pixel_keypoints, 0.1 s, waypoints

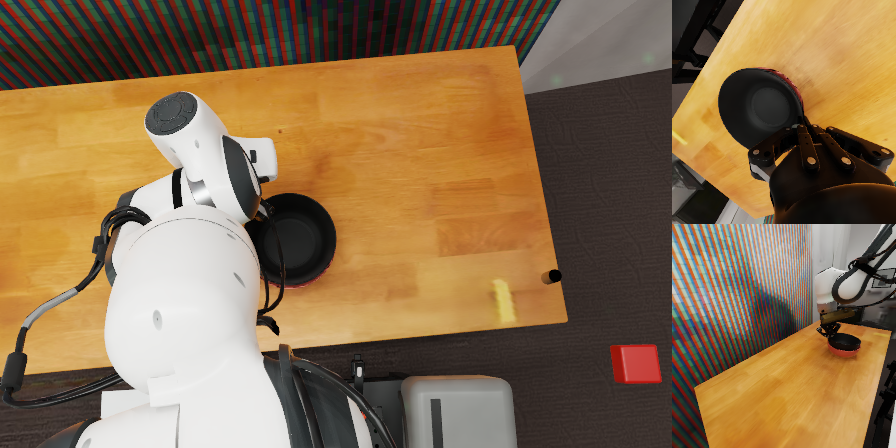R -148 -21 950, 14 33 93, -80 -52 30, 5. Camera 1012, 0 -23 -97

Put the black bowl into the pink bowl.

R398446521423488520416479518
